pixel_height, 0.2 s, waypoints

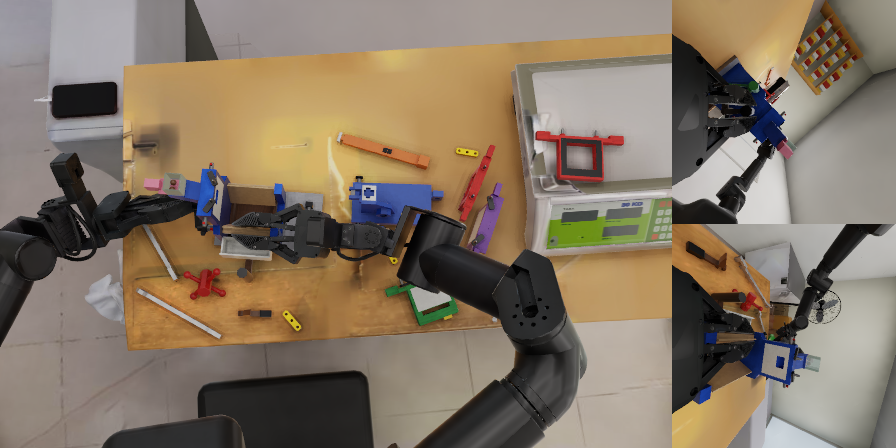R -170 1017 207, -96 27 11, 8 -15 99, 14. L -265 999 254, 97 -20 12, -6 -72 -69, 20. Camera 1113, 0 98 21, 100 0 0

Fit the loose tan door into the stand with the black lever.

R241231097500500500496 L189204114500501500480
